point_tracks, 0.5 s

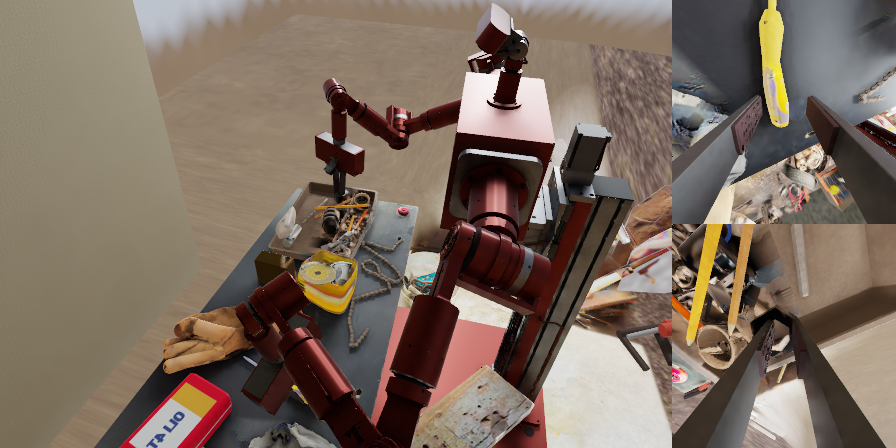R 11 -107 1449, 1 78 63, -71 -44 55, 17. L -61 322 912, 22 60 76, 50 -74 44, 45. Camera 865, -1 -78 -63
0: (339.3, 156.8, 1.374)
1: (343.7, 192.4, 1.439)
2: (335.2, 187.7, 1.459)
10: (286.4, 364.1, 0.820)
11: (313.6, 372.1, 0.926)
12: (296.2, 401.7, 0.897)

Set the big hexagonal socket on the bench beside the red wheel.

0: (337.0, 157.1, 1.373)
1: (341.4, 192.6, 1.438)
2: (333.2, 188.0, 1.458)
10: (286.5, 364.2, 0.820)
11: (313.8, 372.0, 0.926)
12: (296.1, 401.9, 0.897)
